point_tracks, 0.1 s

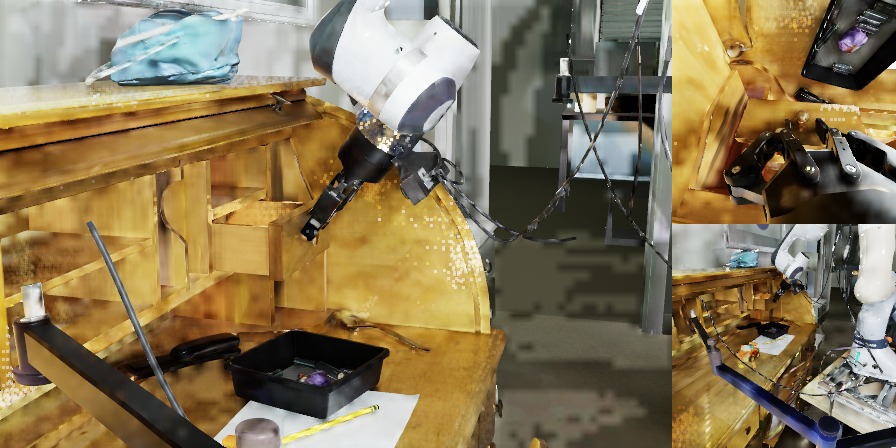R -28 1 1212, -53 71 46, -34 32 -88, 37. Camera 468, 0 -98 -21
0: (361.7, 163.4, 1.156)
1: (323.3, 218.5, 1.237)
2: (309.2, 231.3, 1.187)

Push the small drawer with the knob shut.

0: (334.1, 163.1, 1.169)
1: (298.6, 217.2, 1.251)
2: (283.3, 229.8, 1.202)
